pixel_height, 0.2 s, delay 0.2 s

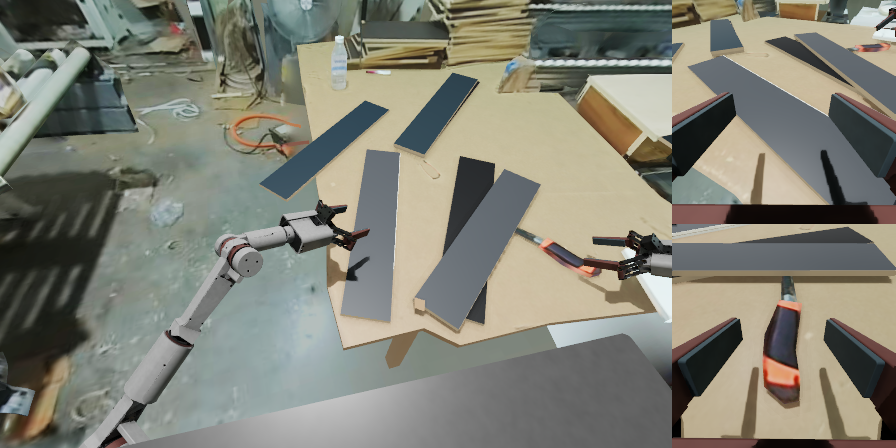R 610 635 428, -63 57 53, 64 0 77, 72. L 52 592 488, 76 39 52, 57 1 -82, 78. Base. Head -12 52. Camera 696, 0 78 63, 100 0 0

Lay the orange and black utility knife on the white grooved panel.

R580254039500500501501 L357220104 B500500500 E501500
